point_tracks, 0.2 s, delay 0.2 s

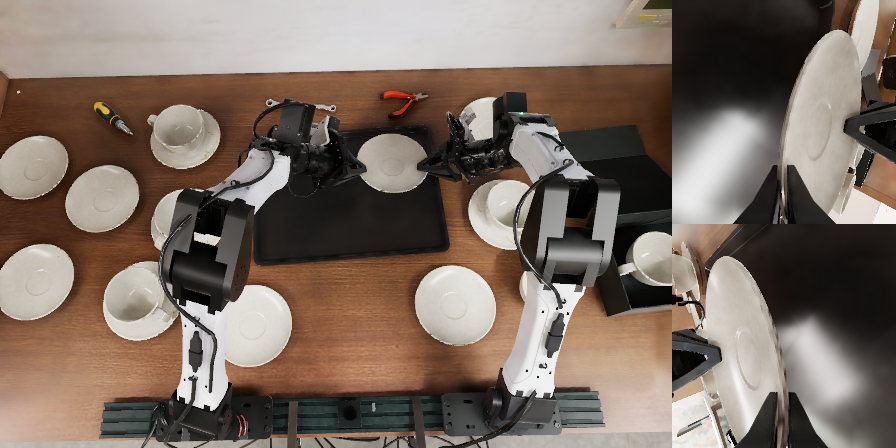R 180 -117 943, -80 11 59, 58 39 71, 6. L 50 -113 942, 80 6 60, 57 -42 -71, 5. Camera 920, -1 -35 -94
0: (482.5, 154.8, 0.872)
1: (421.6, 163.6, 0.934)
2: (427.2, 169.7, 0.952)
10: (311.8, 160.2, 0.870)
11: (364.5, 165.5, 0.934)
12: (357.1, 171.6, 0.951)

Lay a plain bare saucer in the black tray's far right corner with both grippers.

0: (484.8, 141.8, 0.907)
1: (426.7, 151.8, 0.972)
2: (431.0, 156.1, 0.986)
10: (316.1, 146.3, 0.909)
11: (366.0, 152.7, 0.973)
12: (360.2, 157.3, 0.987)
